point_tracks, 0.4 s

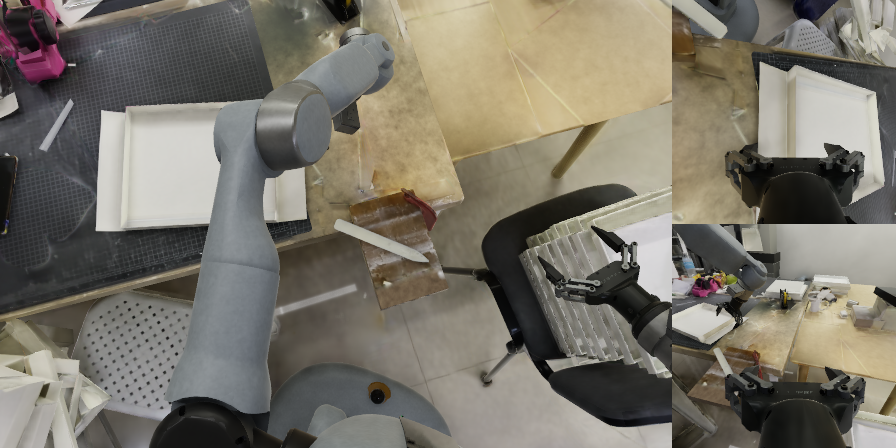R 372 28 916, -41 -60 68, 88 -46 12, 102. L -116 -139 1163, -54 46 71, -82 -11 -56, 102. Camera 1114, 0 -27 -96
0: (620.6, 291.3, 0.834)
1: (533.3, 258.6, 0.908)
2: (595.3, 223.6, 0.923)
10: (309.3, 122.6, 1.078)
11: (253.1, 151.2, 1.128)
12: (304.9, 161.5, 1.197)

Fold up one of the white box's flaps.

0: (620.6, 291.4, 0.834)
1: (533.4, 258.6, 0.908)
2: (595.3, 223.7, 0.923)
10: (300.4, 114.5, 1.046)
11: (242.8, 144.1, 1.097)
12: (296.4, 155.0, 1.165)
